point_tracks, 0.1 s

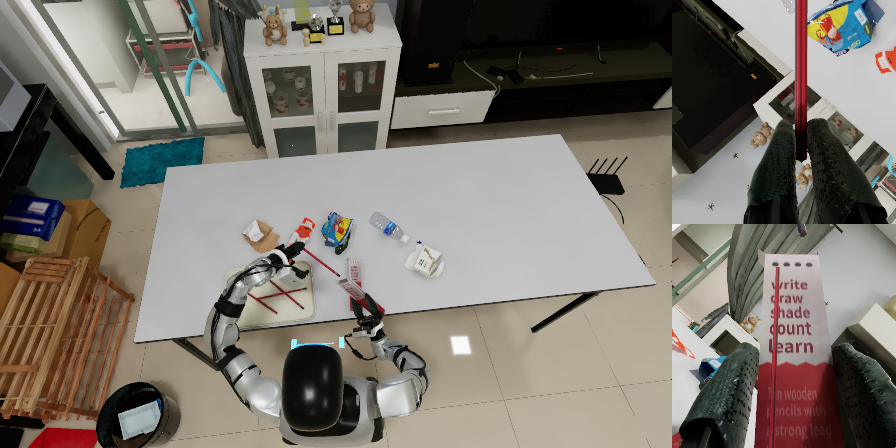R 78 236 1123, -41 -91 -1, 74 -33 -58, 42. L -104 62 997, 50 -35 80, -69 40 60, 6. Camera 1185, 0 -54 -84
0: (376.4, 333.5, 1.124)
1: (353.2, 300.9, 1.141)
2: (368.6, 296.8, 1.105)
10: (271.2, 265.2, 0.901)
11: (295.8, 248.0, 1.004)
12: (301.6, 244.6, 0.989)

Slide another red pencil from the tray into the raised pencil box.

0: (376.7, 333.4, 1.124)
1: (358.5, 299.4, 1.130)
2: (363.5, 298.1, 1.118)
10: (276.8, 263.4, 0.906)
11: (302.1, 246.3, 1.007)
12: (306.9, 244.5, 0.995)
